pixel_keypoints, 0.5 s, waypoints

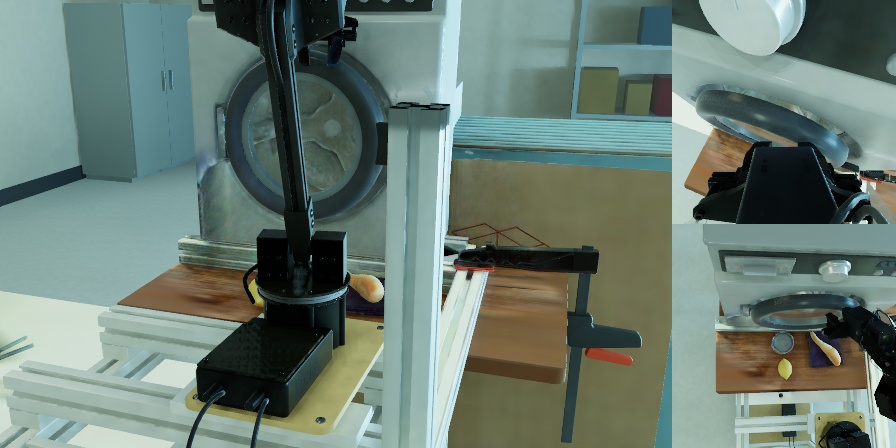R -24 -229 924, -3 56 83, 100 0 3, 24. Camera 392, 0 -96 -29

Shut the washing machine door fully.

R479109443453204451509204450
